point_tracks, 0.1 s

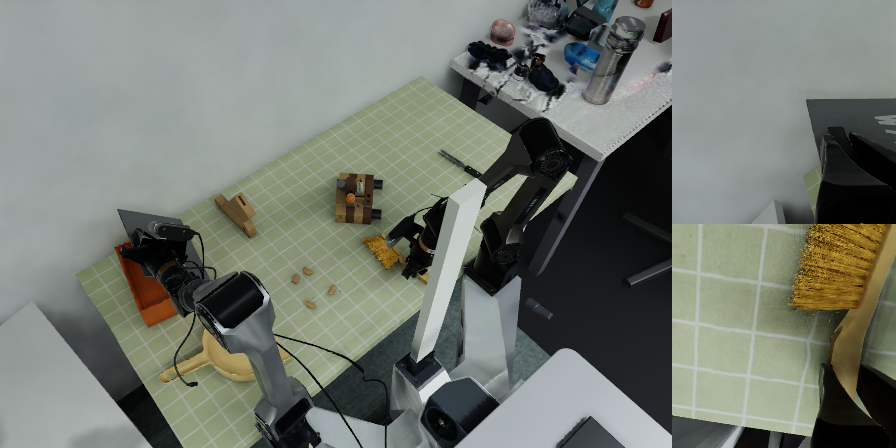R 194 108 1338, -13 51 85, 66 -59 46, 22. L -415 28 1179, -63 -49 61, 63 14 77, 14. Camera 1147, 0 -61 -79
0: (429.4, 244.9, 1.236)
1: (410.9, 274.1, 1.329)
2: (421.1, 263.3, 1.348)
10: (166.5, 267.2, 1.106)
11: (148.6, 238.1, 1.192)
12: (134.3, 236.2, 1.165)

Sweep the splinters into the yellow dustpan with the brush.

0: (429.3, 244.9, 1.236)
1: (412.0, 272.8, 1.331)
2: (419.8, 264.6, 1.345)
10: (183.6, 256.7, 1.105)
11: (160.8, 226.6, 1.183)
12: (150.8, 222.5, 1.158)
